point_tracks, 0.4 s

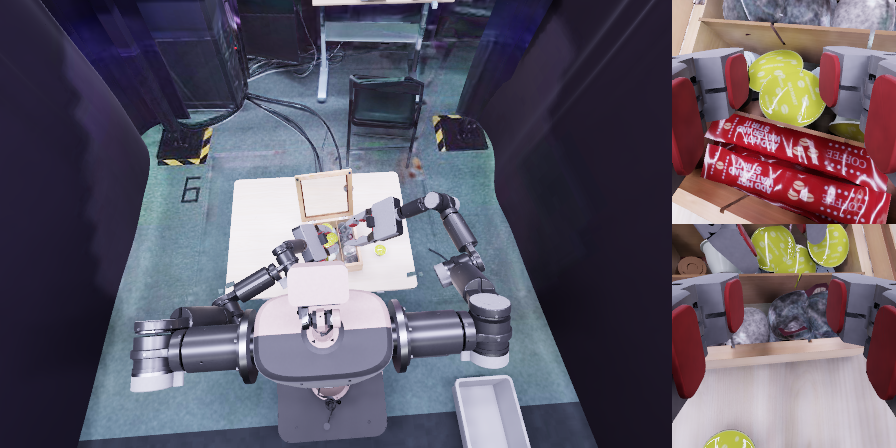R 61 41 1501, -63 28 73, -2 -94 35, 67. L -21 66 1540, 37 -4 93, 37 92 -11, 56. Camera 1466, 0 -47 -88
0: (370.8, 225.7, 1.414)
1: (351.1, 243.9, 1.486)
2: (350.3, 224.0, 1.517)
10: (319.5, 242.0, 1.429)
11: (334.5, 247.8, 1.536)
12: (327.9, 231.3, 1.544)

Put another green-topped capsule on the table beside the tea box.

0: (371.1, 225.0, 1.413)
1: (351.4, 243.4, 1.485)
2: (350.6, 222.9, 1.516)
10: (319.7, 241.9, 1.432)
11: (334.7, 247.5, 1.539)
12: (328.1, 231.1, 1.547)
